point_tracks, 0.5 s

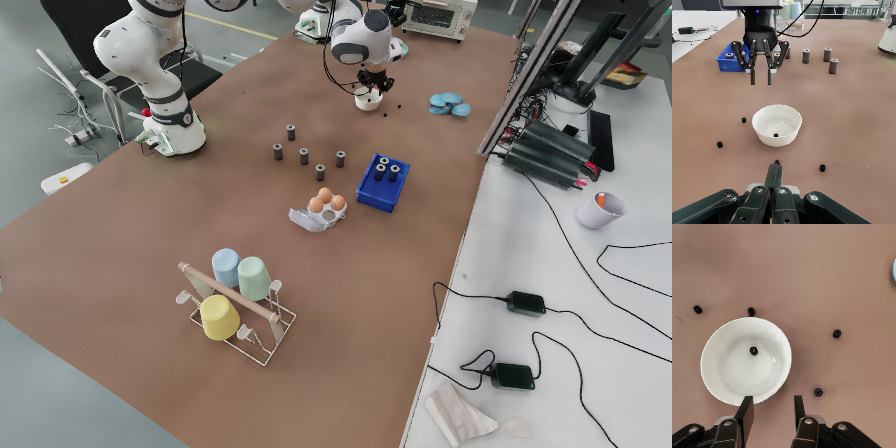R 155 -521 1180, 14 11 98, 92 35 -17, 38. L 220 -832 1299, -34 94 -7, -93 -32 16, 0. Camera 769, 6 -58 -82
0: (375.3, 72.7, 1.062)
1: (368.5, 89.2, 1.185)
2: (382.5, 93.2, 1.176)
10: (396.1, 6.3, 1.307)
11: (384.8, 30.5, 1.300)
12: (389.3, 31.6, 1.297)

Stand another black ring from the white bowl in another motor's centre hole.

0: (371.3, 64.5, 1.136)
1: (365.8, 81.4, 1.259)
2: (378.9, 85.2, 1.248)
10: (396.1, 6.3, 1.307)
11: (384.7, 30.5, 1.300)
12: (389.3, 31.6, 1.297)
